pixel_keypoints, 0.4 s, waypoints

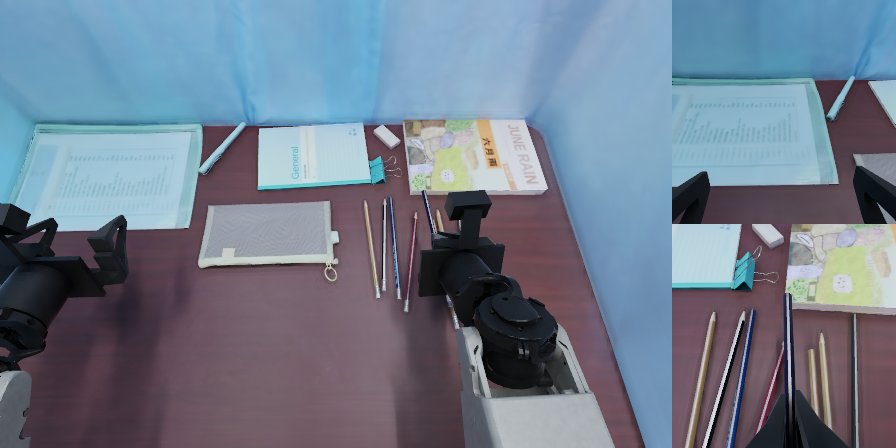R 150 23 515, -6 -41 91, 100 -8 3, 6. L -327 2 454, -3 -68 73, 100 -1 3, 89. Camera 553, 0 -43 -90

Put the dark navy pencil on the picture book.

R671450632649415606661419600
